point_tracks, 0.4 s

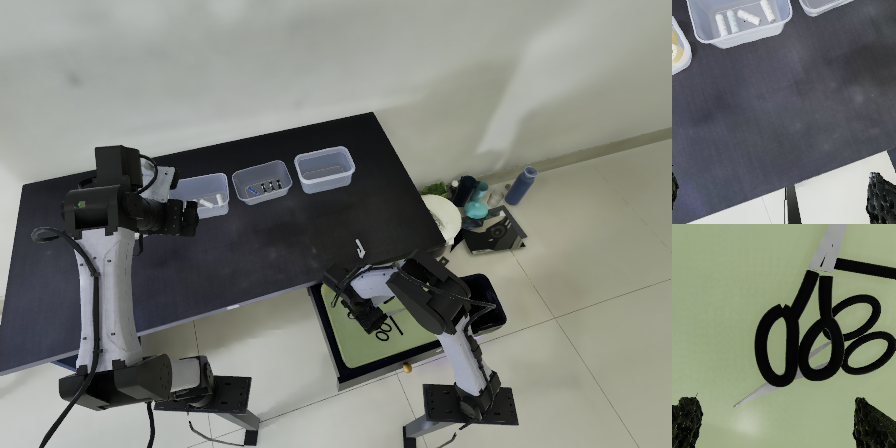R 85 265 1083, 17 48 86, 62 62 -48, 76. L -334 -11 767, 0 5 100, 100 6 0, 94. Camera 960, 2 -55 -84
0: (360.7, 303.3, 0.981)
1: (354.9, 303.8, 1.106)
2: (376.8, 328.4, 1.061)
10: (142.3, 214.7, 0.647)
11: (200.2, 220.6, 0.767)
12: (144.4, 217.1, 0.767)

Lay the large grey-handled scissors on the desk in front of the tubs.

0: (359.8, 300.8, 0.992)
1: (361.5, 302.7, 1.117)
2: (376.9, 330.6, 1.059)
